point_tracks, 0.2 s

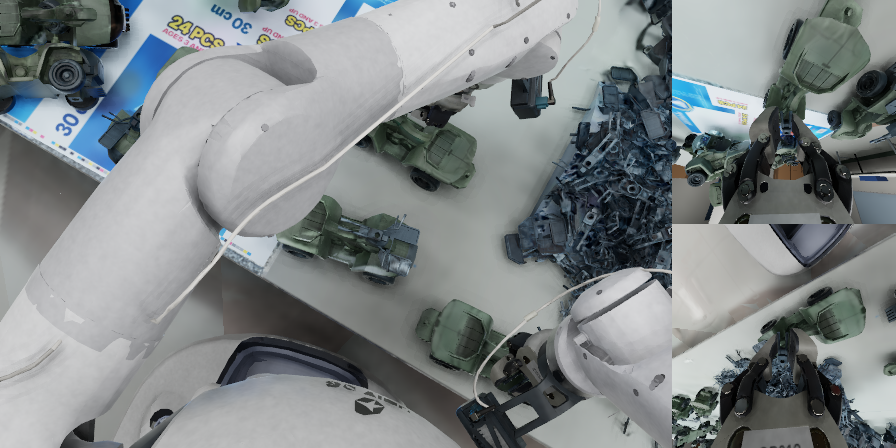R 212 186 749, -18 38 91, -53 -81 24, 14. L 109 -150 818, -25 19 95, -12 97 -22, 14. Camera 857, 8 -22 -97
0: (567.3, 363.0, 0.640)
1: (524.1, 394.1, 0.745)
2: (507.1, 369.2, 0.753)
10: (460.7, 68.7, 0.704)
11: (419.3, 120.2, 0.814)
12: (421.6, 95.7, 0.822)

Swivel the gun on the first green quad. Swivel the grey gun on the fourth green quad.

0: (568.7, 360.5, 0.642)
1: (518.9, 386.1, 0.748)
2: (511.1, 370.1, 0.753)
10: (458.8, 76.6, 0.702)
11: (417.0, 119.9, 0.814)
12: (420.8, 106.1, 0.819)
